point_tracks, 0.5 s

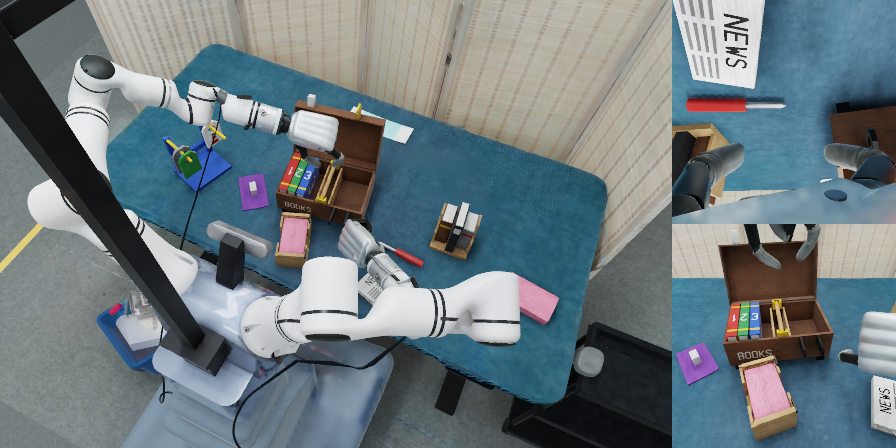R 78 44 1201, 33 0 94, -85 -44 30, 61, tips -4 84 134, -14 136 153, -15 87 76, -34 78 72, -51 80 66. L -23 -140 1154, 22 69 69, 95 2 -32, 28, tips 2 92 123, 21 120 149, 21 87 84, 37 78 73, 54 80 67. Camera 1155, 1 -53 -85
0: (353.1, 243.8, 1.087)
1: (382.2, 249.5, 1.189)
2: (353.5, 234.4, 1.213)
3: (-0.004, 0.084, 0.134)
4: (-0.014, 0.136, 0.153)
5: (-0.015, 0.087, 0.076)
6: (-0.034, 0.078, 0.072)
7: (-0.051, 0.080, 0.066)
10: (313.3, 121.9, 1.071)
11: (335.7, 164.2, 1.146)
12: (316.5, 164.6, 1.161)
13: (0.002, 0.092, 0.123)
14: (0.021, 0.120, 0.149)
15: (0.021, 0.087, 0.084)
16: (0.037, 0.078, 0.073)
17: (0.054, 0.080, 0.067)

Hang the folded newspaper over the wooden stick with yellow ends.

0: (347.3, 277.4, 1.096)
1: (384.5, 280.6, 1.187)
2: (351.7, 257.5, 1.221)
3: (-0.005, 0.080, 0.138)
4: (-0.013, 0.141, 0.153)
6: (-0.034, 0.079, 0.072)
10: (333.8, 128.0, 1.049)
11: (359.7, 171.0, 1.116)
12: (337.7, 173.0, 1.135)
